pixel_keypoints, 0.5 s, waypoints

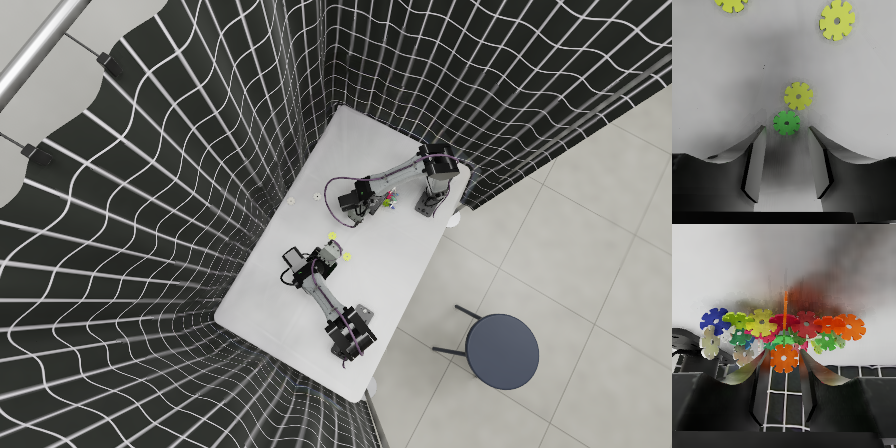R 165 -123 1390, 20 0 98, -78 -61 16, 30. L -59 161 1347, 32 -18 93, 75 64 -14, 44. Camera 1385, 1 -21 -98

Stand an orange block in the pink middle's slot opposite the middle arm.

R538452513542460514539455511 L472581500492575499477556500
